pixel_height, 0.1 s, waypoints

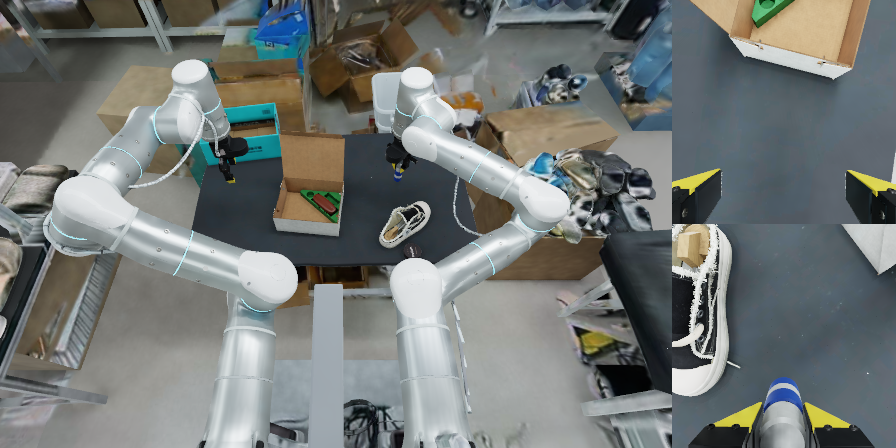R 230 1086 941, -1 100 0, -72 0 69, 27. L -409 996 857, 0 100 0, 12 0 -99, 85. Camera 1266, -2 85 53, 100 2 0

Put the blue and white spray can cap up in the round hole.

R397168184501503500473 L232172270500500500501
